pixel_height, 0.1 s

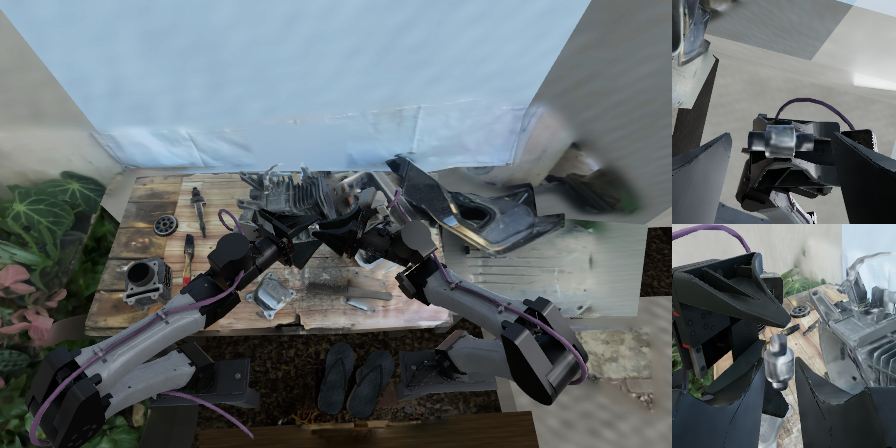R -34 654 370, -93 -18 33, 29 19 94, 22. L -48 660 370, 66 13 74, -7 -97 23, 75. Camera 925, 0 86 51, 100 0 0

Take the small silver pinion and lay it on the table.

R320229271500500500484 L314230264500500500499
